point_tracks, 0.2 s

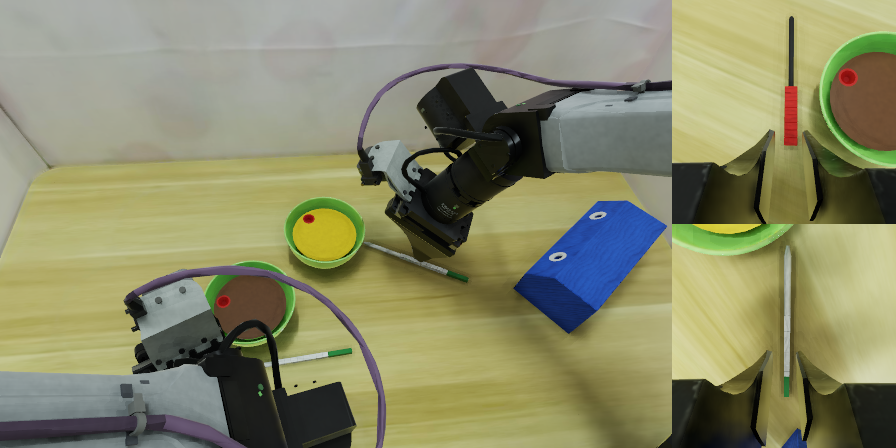R 118 31 602, -42 41 81, 37 -73 57, 20. L -158 152 488, -46 -33 83, 87 -37 33, 24. Camera 544, 5 -59 -81
0: (481.1, 207.9, 0.505)
1: (417.3, 257.6, 0.590)
2: (424.8, 235.6, 0.613)
10: (220.8, 438.0, 0.389)
11: (213.8, 350.4, 0.496)
12: (176.0, 368.9, 0.481)

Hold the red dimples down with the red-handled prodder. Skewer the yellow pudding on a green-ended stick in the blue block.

0: (481.1, 207.9, 0.505)
1: (417.3, 257.4, 0.591)
2: (424.7, 235.8, 0.613)
10: (220.7, 438.1, 0.389)
11: (213.7, 350.4, 0.496)
12: (175.9, 369.0, 0.481)
